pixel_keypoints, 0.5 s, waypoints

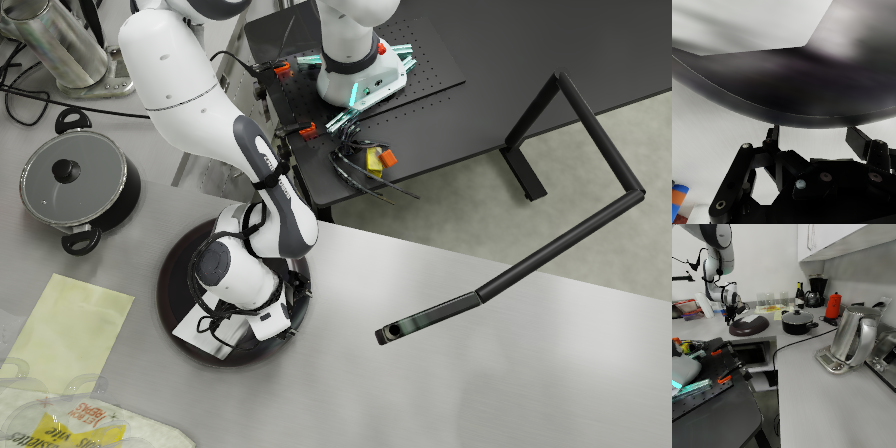R -77 199 959, 34 42 84, 36 -88 30, 81. Camera 1005, 0 -33 -95

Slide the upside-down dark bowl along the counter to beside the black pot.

R441608435457669440477598444
